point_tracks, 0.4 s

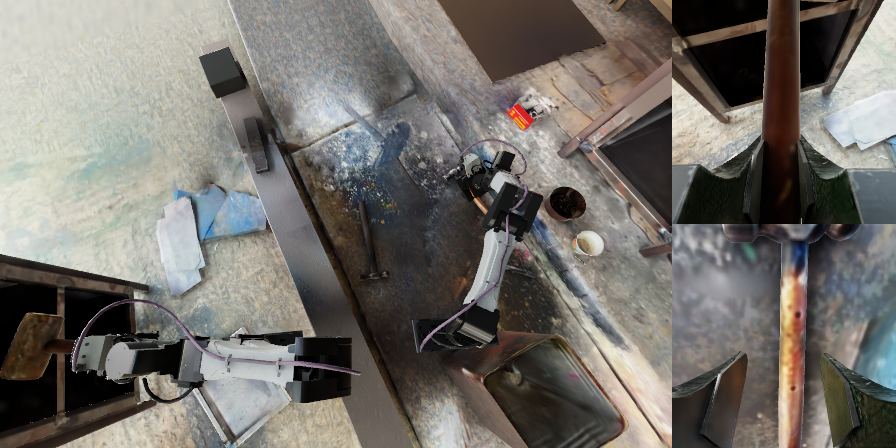R 520 -133 1234, -14 -13 98, 82 -57 4, 60. L -467 278 703, -93 8 37, 4 -95 30, 24. Camera 1271, -1 -31 -95
0: (489.1, 190.7, 1.116)
1: (461.9, 195.7, 1.232)
2: (478.4, 184.0, 1.235)
10: (164.2, 353.5, 0.660)
11: (126.9, 339.2, 0.710)
12: (122.2, 360.5, 0.697)

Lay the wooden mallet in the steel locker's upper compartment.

0: (488.8, 191.8, 1.133)
1: (462.4, 195.7, 1.251)
2: (479.0, 183.8, 1.251)
10: (128.2, 361.3, 0.652)
11: (85.0, 359.1, 0.686)
12: (83.6, 369.3, 0.680)
